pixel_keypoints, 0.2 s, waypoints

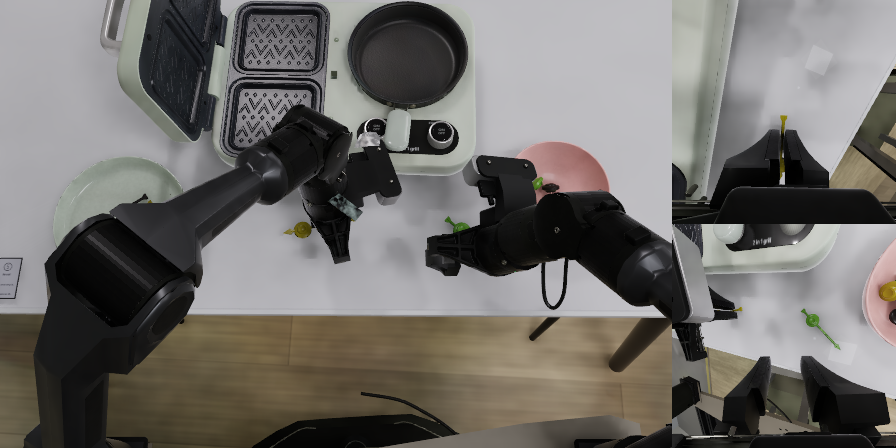R 144 38 805, -33 17 93, 94 4 33, 35. L -4 -5 879, 11 39 91, 20 89 -41, 2. Camera 857, -4 -34 -94

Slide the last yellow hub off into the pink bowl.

R677526500597546499642548501 L480424484499499485492483483
